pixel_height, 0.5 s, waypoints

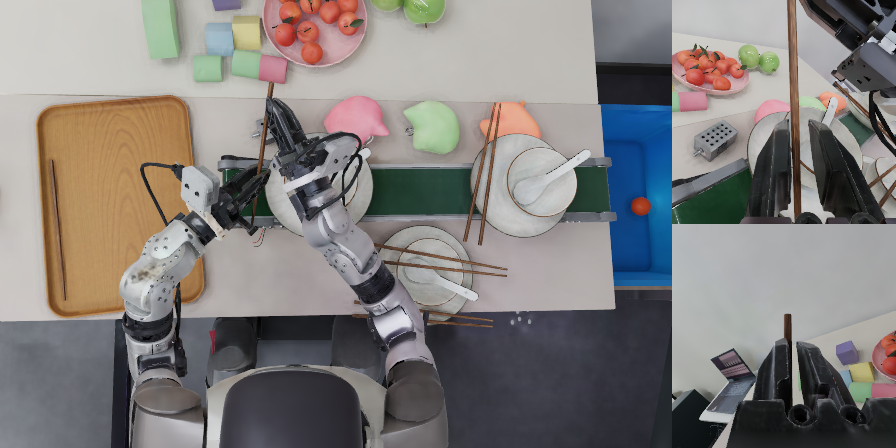R -32 665 235, -44 -15 89, 68 59 43, 5. L -49 738 163, 68 17 71, 71 -40 -58, 13. Camera 934, 8 99 12, 100 -8 0

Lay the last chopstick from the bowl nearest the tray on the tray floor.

R272107269500500500495 L260171195500499501487
